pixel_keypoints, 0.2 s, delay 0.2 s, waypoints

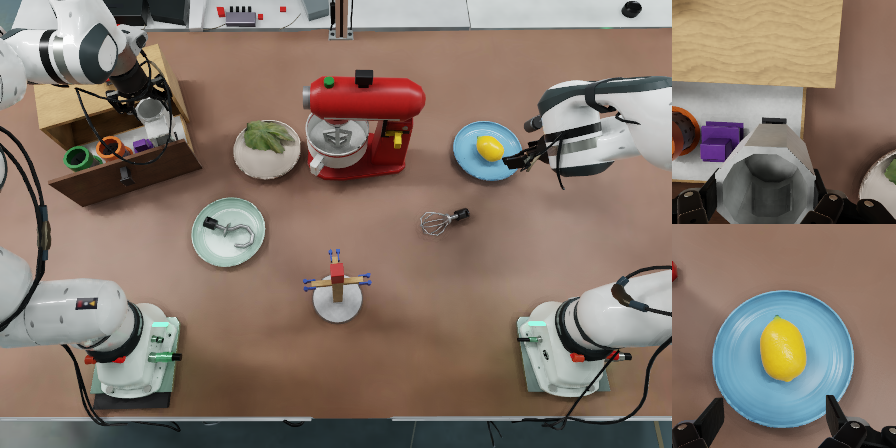R 485 -189 1076, -24 -7 97, 86 -49 18, 86. L -482 -294 1055, 2 37 93, 93 -36 13, 73. Camera 1058, -1 -36 -93

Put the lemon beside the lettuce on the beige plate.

R700380530655399528682375526 L300294525331335520311344525
